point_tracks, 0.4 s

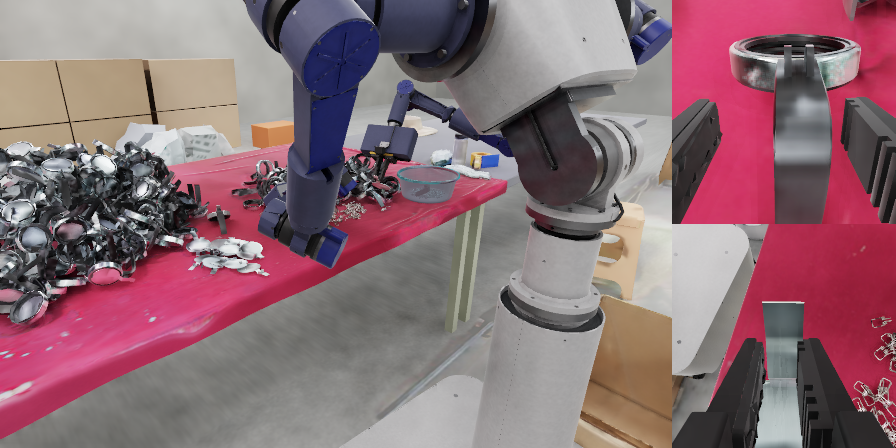R 122 -138 1216, -30 94 -17, -86 -19 48, 11. L -169 -45 1251, -52 36 78, 75 -25 61, 41. Camera 483, -1 -93 -38
0: (390.3, 138.2, 1.237)
1: (383.6, 176.8, 1.209)
2: (373.8, 175.3, 1.224)
10: (296.6, 191.7, 1.158)
11: (287.0, 206.6, 1.269)
12: (269.9, 211.3, 1.232)

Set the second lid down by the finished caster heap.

0: (390.2, 139.1, 1.237)
1: (381.8, 177.4, 1.212)
2: (375.5, 176.5, 1.221)
10: (295.1, 193.5, 1.167)
11: (285.3, 208.2, 1.278)
12: (269.0, 212.6, 1.242)
